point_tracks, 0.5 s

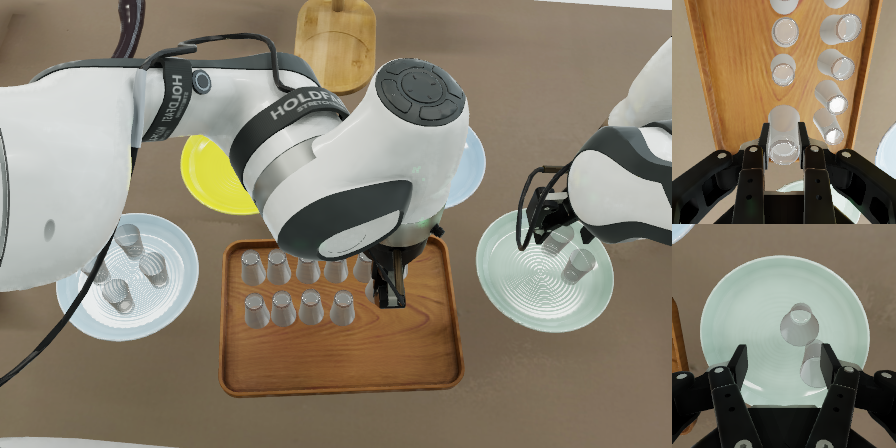R 289 15 878, -13 48 87, 99 1 15, 62. L 54 66 810, -2 48 88, -4 -88 48, 27. Camera 850, 2 -49 -87
0: (606.9, 185.9, 0.774)
1: (532.3, 235.4, 0.872)
2: (592.3, 235.7, 0.884)
10: (391.2, 232.3, 0.704)
11: (380.3, 261.9, 0.821)
12: (383.1, 298.6, 0.799)

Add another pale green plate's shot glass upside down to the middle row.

0: (607.7, 186.5, 0.772)
1: (533.4, 236.9, 0.870)
2: (593.5, 237.0, 0.881)
10: (391.9, 232.2, 0.707)
11: (381.5, 272.3, 0.817)
12: (382.7, 288.0, 0.807)
